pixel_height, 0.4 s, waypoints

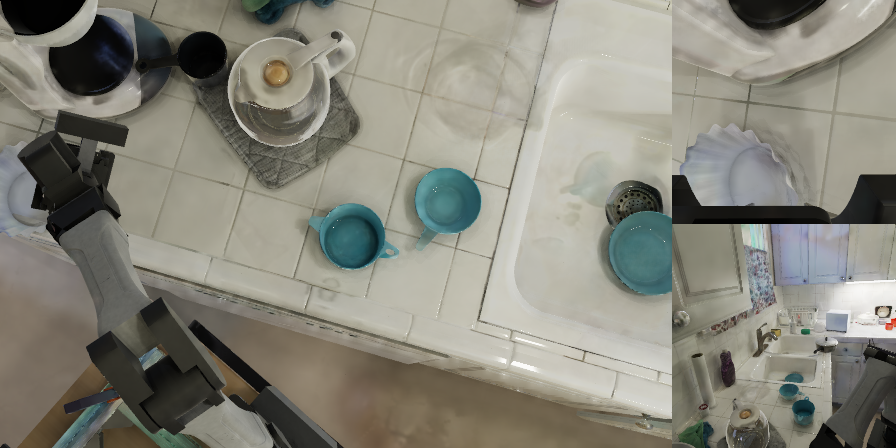R -404 1206 262, -37 81 46, 88 46 -10, 43. Camera 1252, 0 98 18, 100 0 0

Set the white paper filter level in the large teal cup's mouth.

R069198035500502496499
